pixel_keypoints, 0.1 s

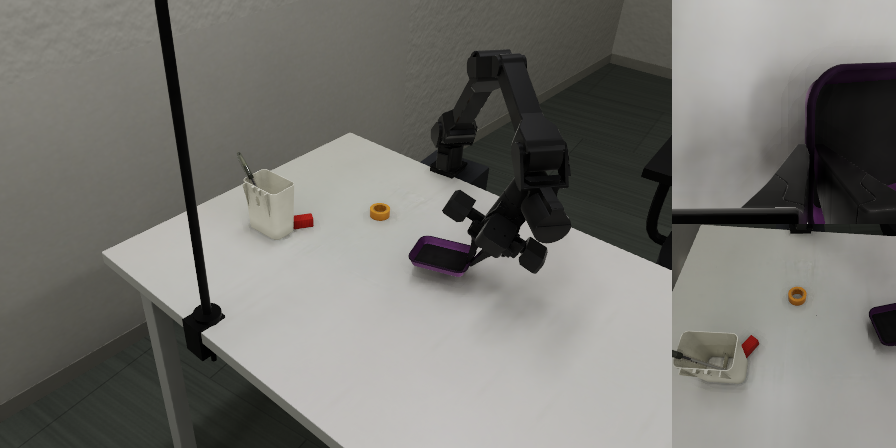R 240 62 1167, -41 71 58, -82 -56 10, 2. Camera 767, 0 -82 -57

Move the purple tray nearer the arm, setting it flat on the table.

R681487506646562507638554506
